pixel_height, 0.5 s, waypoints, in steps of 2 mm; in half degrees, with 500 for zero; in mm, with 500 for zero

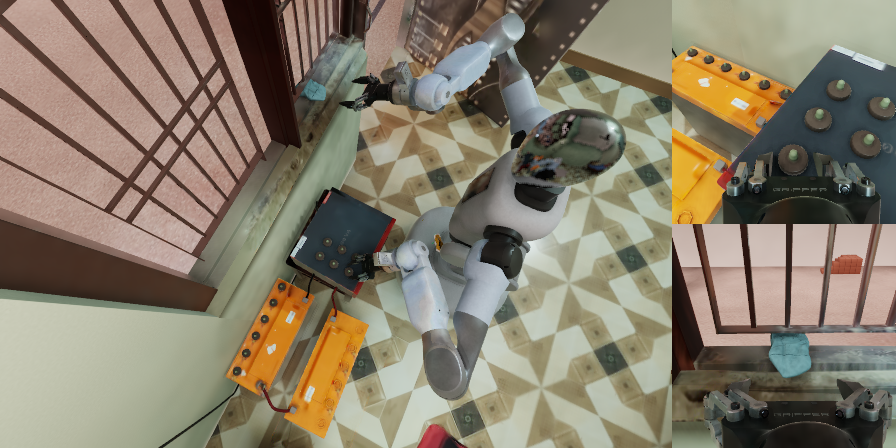R 33 874 738, -80 46 39, 44 0 90, 95. L 51 1212 201, -64 76 -5, -7 0 100, 47. Camera 1846, 0 95 31, 100 0 0

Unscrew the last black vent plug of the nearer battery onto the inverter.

R346092486500500500501 L349268351500500493499
